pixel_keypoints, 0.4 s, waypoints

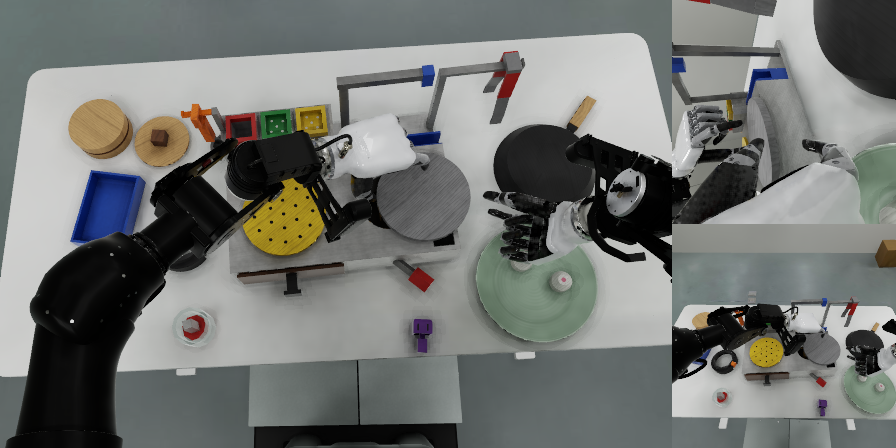R 230 -30 831, -74 -35 57, 37 49 79, 38, tips 0 120 195, 1 176 211, -15 120 159, -37 126 155, -58 132 150. L 93 -63 828, 36 35 86, 86 -49 -16, 79, tips 3 84 197, 4 190 208, 18 115 159, 40 119 155, 62 123 151. Camera 861, -4 -30 -95

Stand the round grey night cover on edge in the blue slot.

R731513499650456502655484498t500500500i500500500 L541380497596409496536462498t500500500i500500500
